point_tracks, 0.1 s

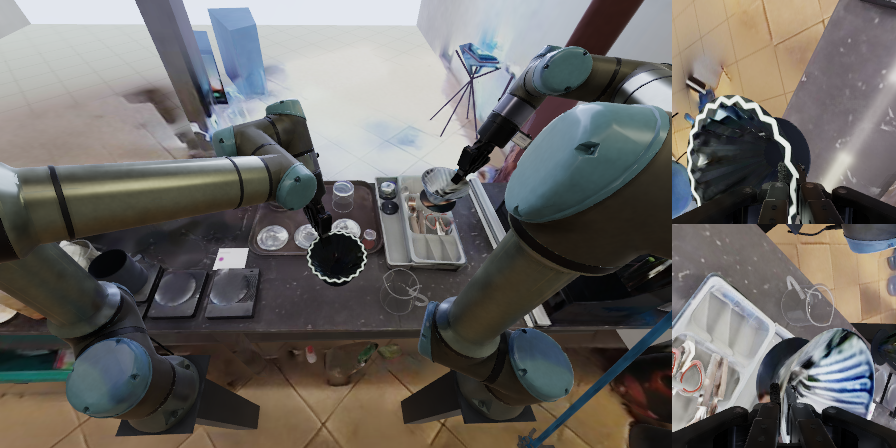R 325 -120 733, -46 74 48, -71 1 -70, 6. L -27 41 677, 26 90 36, -42 -23 88, 6. Camera 772, 1 -63 -78
0: (490.3, 139.1, 0.675)
1: (459.3, 179.7, 0.742)
2: (455.4, 178.6, 0.724)
10: (310.8, 195.1, 0.634)
11: (323.1, 239.0, 0.689)
12: (327.2, 242.0, 0.666)

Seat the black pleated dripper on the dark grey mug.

0: (490.2, 139.0, 0.675)
1: (458.8, 179.5, 0.740)
2: (455.8, 178.7, 0.726)
10: (275.0, 191.9, 0.634)
11: (290.1, 236.5, 0.685)
12: (292.2, 238.8, 0.667)
